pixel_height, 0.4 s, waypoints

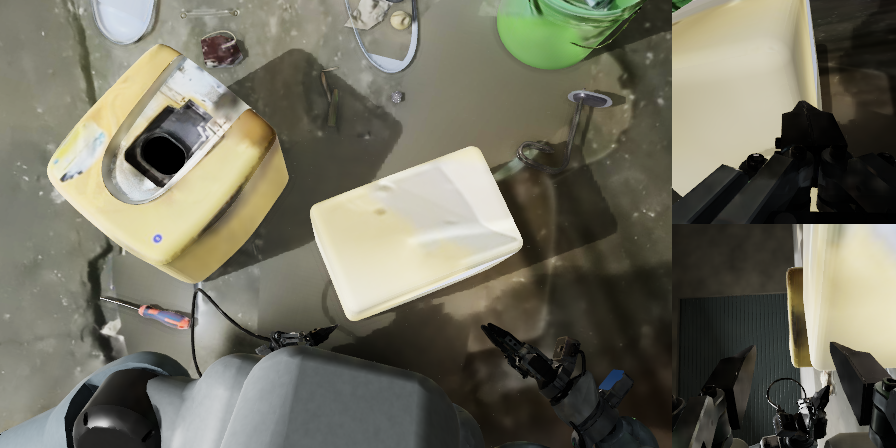R 266 1118 54, -75 0 66, 0 100 0, 50. L -3 1181 61, 83 26 49, 44 23 -87, 0. Camera 1443, 0 98 21, 100 0 0

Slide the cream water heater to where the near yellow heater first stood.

R490329325500500500499 L359323257500500500500
